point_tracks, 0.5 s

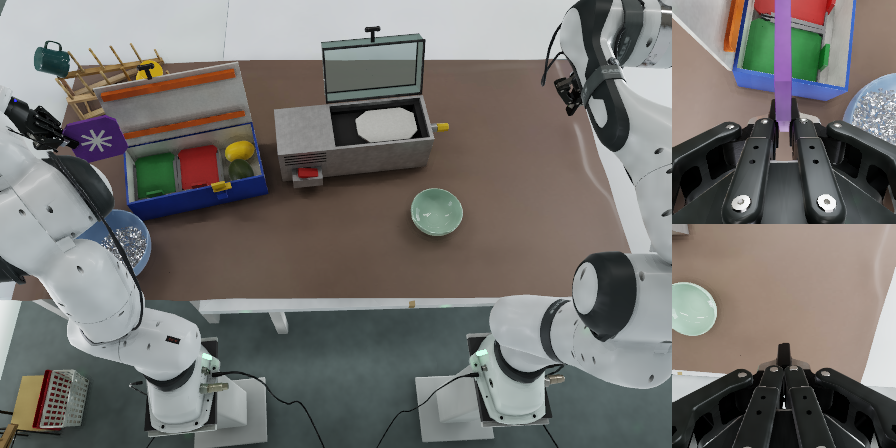R 488 -239 998, 1 44 90, 99 -10 4, 0. L -625 -193 1137, 54 30 79, 37 75 -54, 10. Camera 1163, 0 -44 -90
0: (599.0, 66.1, 0.891)
1: (566.6, 109.2, 0.998)
2: (576.0, 108.3, 0.999)
10: (18.0, 118.0, 1.043)
11: (72.2, 146.4, 1.129)
12: (71.3, 138.0, 1.146)

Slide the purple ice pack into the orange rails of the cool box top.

0: (599.0, 66.1, 0.891)
1: (566.5, 109.3, 0.998)
2: (575.9, 108.4, 0.999)
10: (3.8, 106.6, 1.084)
11: (57.3, 136.3, 1.161)
12: (58.1, 131.3, 1.174)
